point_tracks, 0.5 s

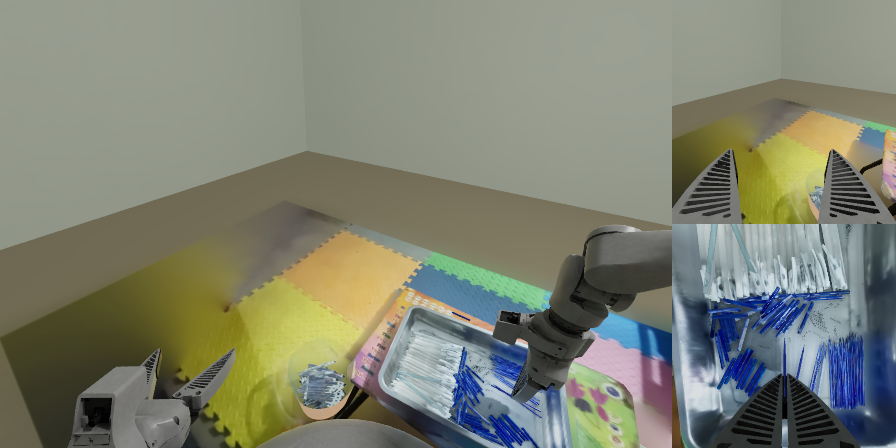R 405 382 603, -2 87 50, 57 -40 72, 2. L -250 235 481, -3 -16 99, 100 0 3, 119. Base. Camera 677, 1 -87 -50
0: (539.1, 362.6, 0.543)
1: (517.5, 399.8, 0.595)
2: (518.3, 391.4, 0.611)
10: (152.3, 413.6, 0.363)
11: (234.8, 355.6, 0.484)
12: (155.2, 356.7, 0.479)
base: (0.000, 0.000, 0.000)

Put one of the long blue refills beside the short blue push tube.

0: (538.6, 360.7, 0.544)
1: (517.5, 397.4, 0.598)
2: (518.3, 389.8, 0.612)
10: (152.2, 413.5, 0.363)
11: (234.7, 355.5, 0.484)
12: (155.2, 356.7, 0.479)
